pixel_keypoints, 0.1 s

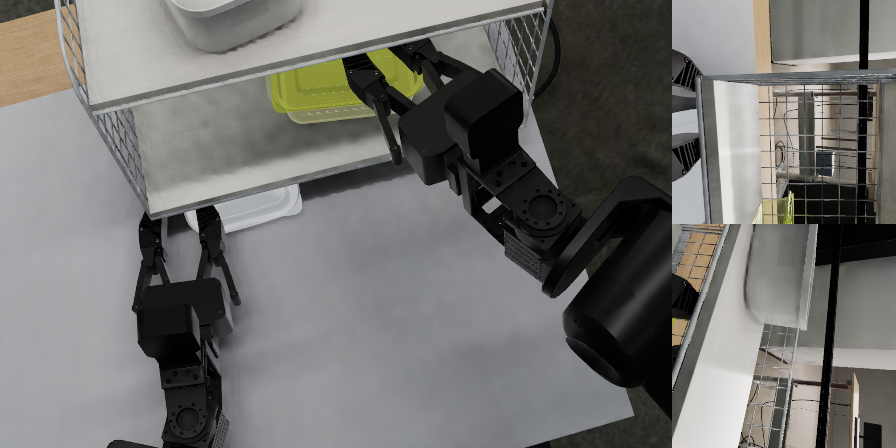R 25 -162 799, -58 -71 39, 80 -60 9, 21. L -161 -21 953, -13 -91 40, 99 -13 2, 31. Camera 965, 0 -15 -99

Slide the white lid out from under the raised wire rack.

R615358497511235496544199495 L354627509369461509324470509
